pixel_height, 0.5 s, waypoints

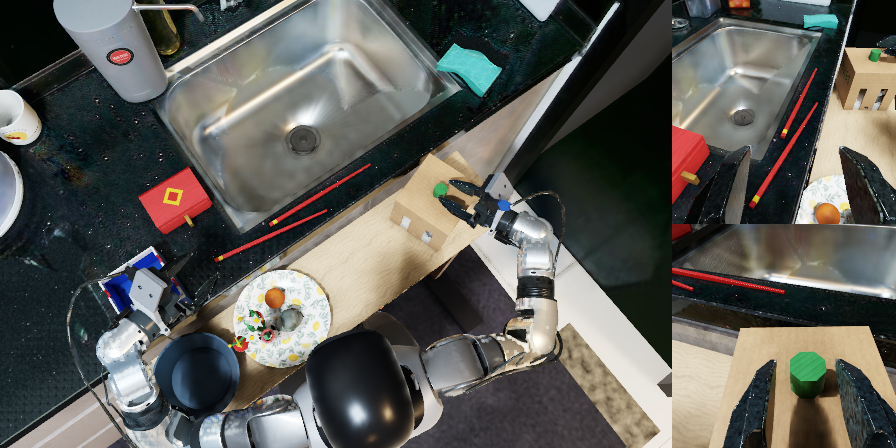R 216 1014 389, -80 20 56, 58 2 82, 36. L -217 887 209, 57 26 78, 81 -2 -59, 54. Camera 1070, 0 95 30, 100 0 0

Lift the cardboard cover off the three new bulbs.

R442192037498500496499 L200268184
